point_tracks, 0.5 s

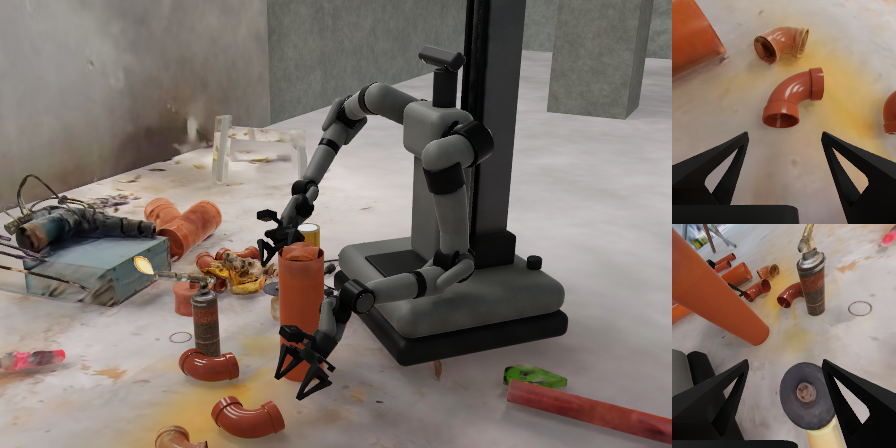R -163 99 2014, -22 77 -59, -81 19 55, 89. L -100 349 1598, -61 78 -13, -56 -31 77, 89. Camera 974, 0 -94 -34
0: (287.9, 226.1, 2.085)
1: (292.1, 256.9, 1.984)
2: (261.3, 263.3, 2.044)
10: (324.2, 340.6, 1.614)
11: (277.5, 372.9, 1.640)
12: (303.3, 397.1, 1.556)

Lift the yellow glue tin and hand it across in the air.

0: (319.8, 211.2, 2.263)
1: (297.8, 242.4, 2.197)
2: (291.9, 239.8, 2.304)
10: (324.1, 340.6, 1.614)
11: (277.4, 372.8, 1.640)
12: (303.4, 397.2, 1.556)
